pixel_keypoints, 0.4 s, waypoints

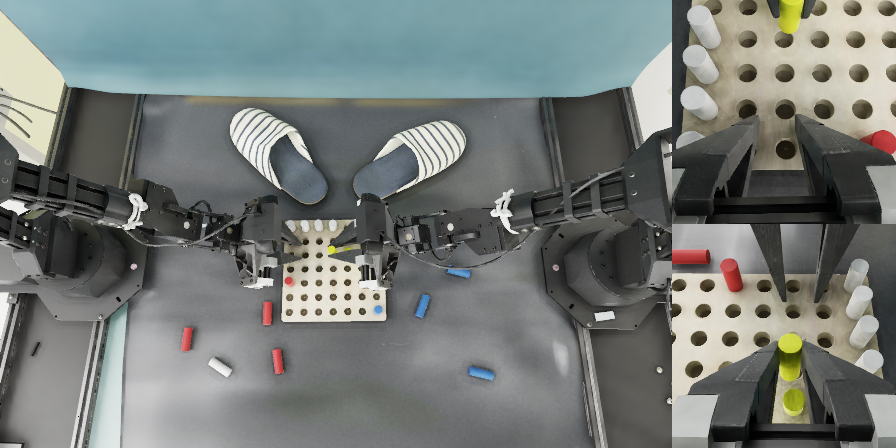R 0 47 743, -82 18 54, -2 -95 30, 11. L -78 49 776, 72 21 67, 1 95 -31, 22. Camera 783, -1 -30 -95

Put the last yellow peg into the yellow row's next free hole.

R559523511498546513499531508 L401524504456561504458524506
